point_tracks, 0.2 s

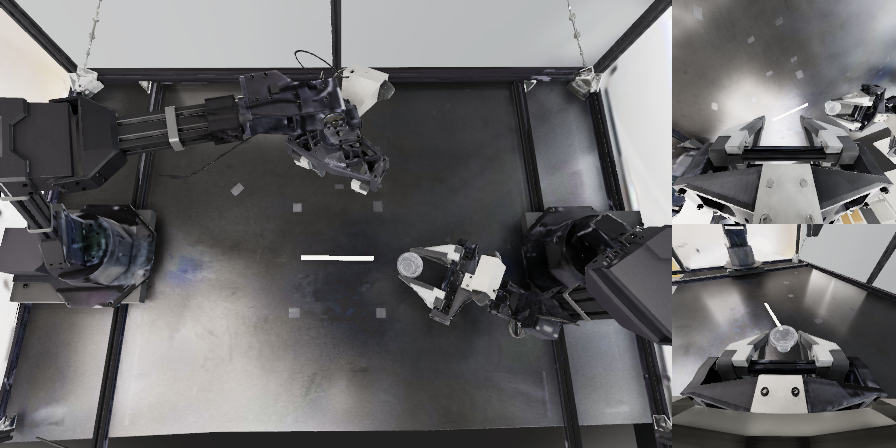R 140 77 762, -87 -32 37, 42 -87 24, 49. L 8 -78 681, 8 32 94, 89 41 -21, 60. Camera 809, -1 -28 -96
0: (473.7, 288.9, 0.718)
1: (403.3, 281.2, 0.754)
2: (417.2, 248.4, 0.770)
10: (334.9, 141.3, 0.568)
11: (361.8, 187.4, 0.673)
12: (319.8, 168.9, 0.690)

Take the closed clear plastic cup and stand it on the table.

0: (460.8, 274.9, 0.711)
1: (390.4, 268.0, 0.746)
2: (403.8, 236.0, 0.762)
10: (334.8, 141.3, 0.568)
11: (361.9, 187.3, 0.672)
12: (319.9, 168.8, 0.689)
